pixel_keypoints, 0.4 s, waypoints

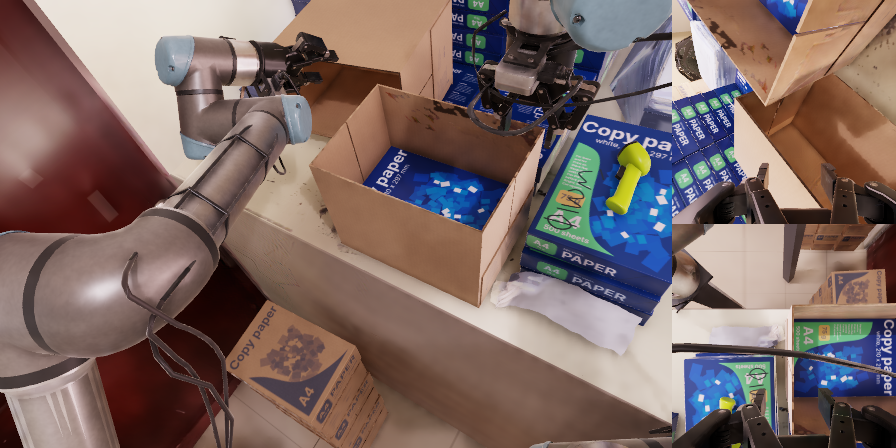R 263 -125 635, 21 57 80, -80 -36 47, 57. L -22 -310 911, 76 -18 63, -51 44 74, 57. Camera 846, -22 -56 -80

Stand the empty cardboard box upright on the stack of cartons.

R702254499716375501665355498 L421272537470275515474226520
